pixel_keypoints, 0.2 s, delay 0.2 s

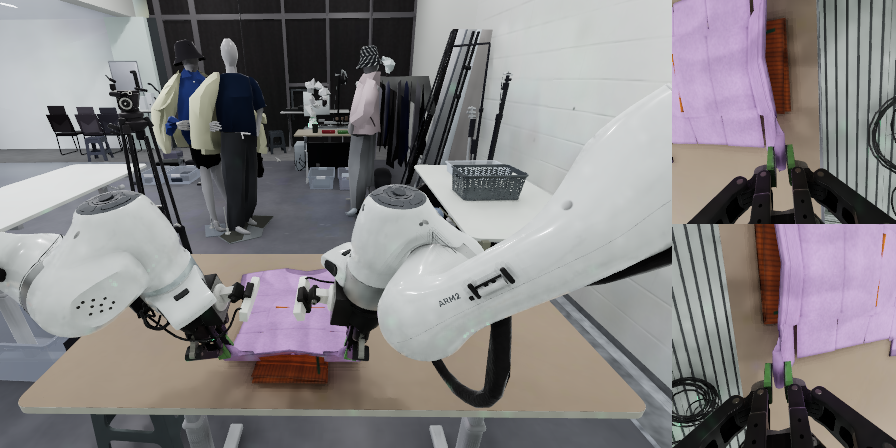R 28 235 616, -15 79 60, 1 -60 80, 12. L -210 234 617, 21 77 60, 0 62 -79, 12. Camera 563, -1 -92 -40

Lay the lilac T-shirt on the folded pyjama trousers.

R528638486515712483515697470 L358641486386712482389697470
